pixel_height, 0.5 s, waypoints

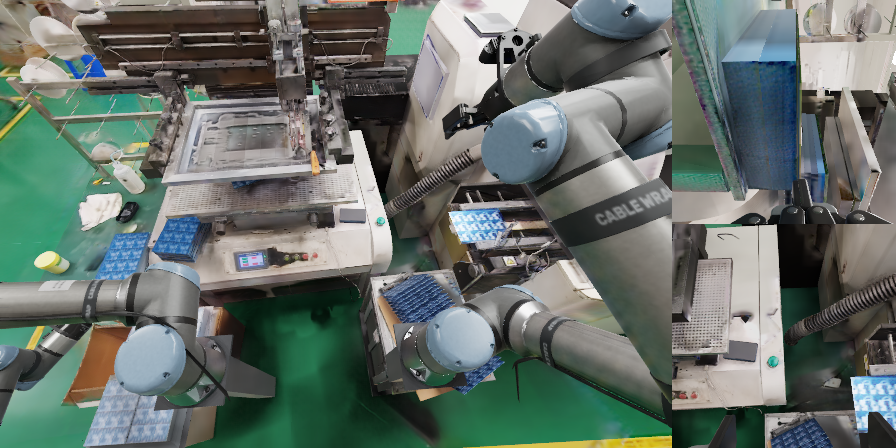R 291 369 486, -5 89 46, 100 0 10, 88. L -787 947 337, 39 5 92, 2 -100 5, 0. Camera 998, 2 83 56, 100 -2 0

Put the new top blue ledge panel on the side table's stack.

L114282052490500504500
